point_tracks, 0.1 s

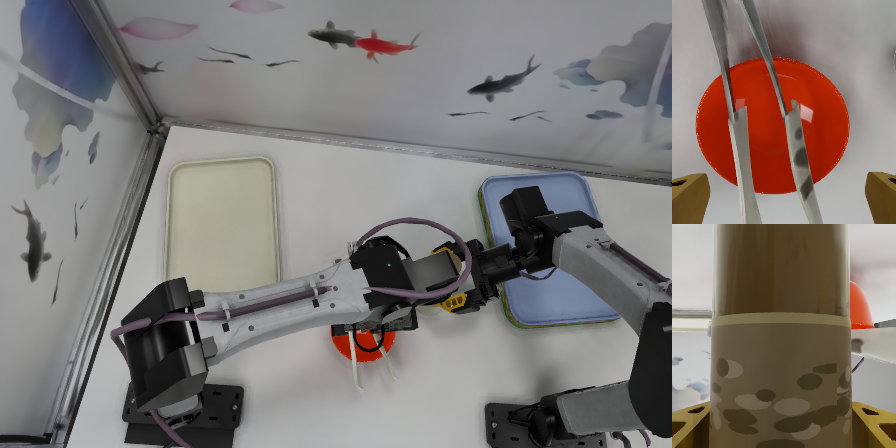R 173 103 789, -85 35 40, 19 90 -39, 57. L 56 152 758, 0 34 94, 99 -10 4, 75. Camera 874, 2 -40 -91
0: (508.0, 261.8, 0.742)
1: (431.6, 263.3, 0.804)
2: (444.1, 306.2, 0.775)
10: (376.9, 303.9, 0.645)
11: (399.2, 313.9, 0.760)
12: (341.6, 320.1, 0.756)

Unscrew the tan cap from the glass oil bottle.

0: (507.5, 262.7, 0.744)
1: (434.9, 275.5, 0.800)
2: (440.8, 295.7, 0.785)
10: (377.8, 295.2, 0.618)
11: (408.0, 310.9, 0.726)
12: (348.3, 299.4, 0.739)
